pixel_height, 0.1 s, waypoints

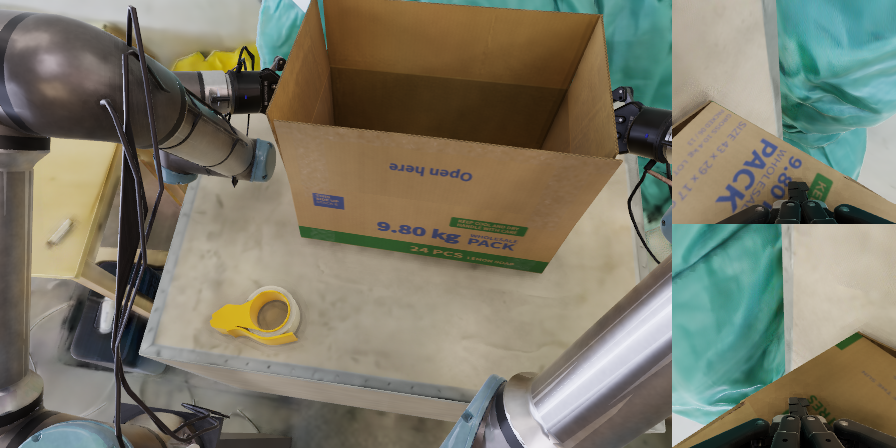R 362 735 515, -55 53 64, -13 70 -70, 0. L -98 736 605, 90 36 26, 13 -76 63, 0. Camera 889, -8 91 40, 100 8 0

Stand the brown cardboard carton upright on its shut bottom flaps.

R573125152509500499499 L318098152509501498499
